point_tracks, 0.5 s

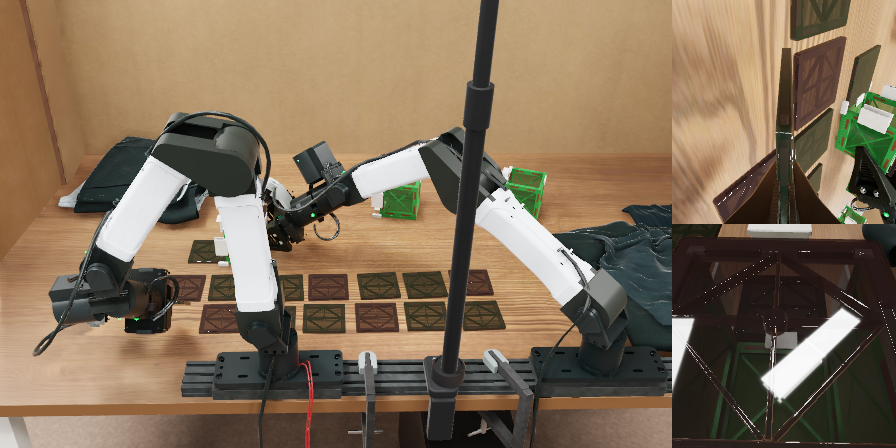R -153 22 1468, -85 44 28, -1 -55 83, 77. L -290 134 1272, 14 14 98, 0 -99 14, 6. Camera 862, 0 -84 -54
0: (309.2, 207.5, 1.434)
1: (255.9, 249.5, 1.427)
2: (259.6, 221.4, 1.508)
10: (137.2, 300.1, 1.154)
11: (165.8, 295.2, 1.274)
12: (165.3, 310.5, 1.270)

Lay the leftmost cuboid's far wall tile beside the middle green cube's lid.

0: (309.3, 207.5, 1.434)
1: (256.0, 248.0, 1.431)
2: (259.5, 222.7, 1.504)
10: (141.4, 310.4, 1.162)
11: (171.0, 303.0, 1.280)
12: (171.0, 314.8, 1.278)
